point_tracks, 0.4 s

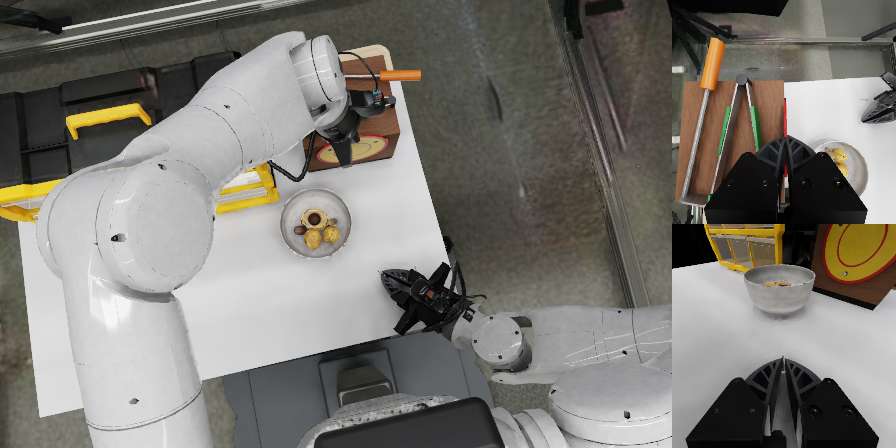R 102 104 1017, -65 -38 66, 61 -78 16, 4. L 27 -145 907, 28 13 95, 18 96 -19, 3. Camera 1025, 0 -20 -98
0: (439.8, 309.7, 0.938)
1: (386.4, 284.2, 1.015)
2: (394.0, 274.0, 1.018)
10: (331.8, 114.6, 0.793)
11: (353.6, 144.3, 0.905)
12: (351.0, 131.5, 0.910)

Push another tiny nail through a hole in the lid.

0: (442.3, 308.2, 0.916)
1: (388.1, 281.0, 0.993)
2: (394.6, 272.6, 0.996)
10: (331.8, 114.6, 0.793)
11: (353.4, 143.4, 0.906)
12: (351.1, 132.3, 0.909)
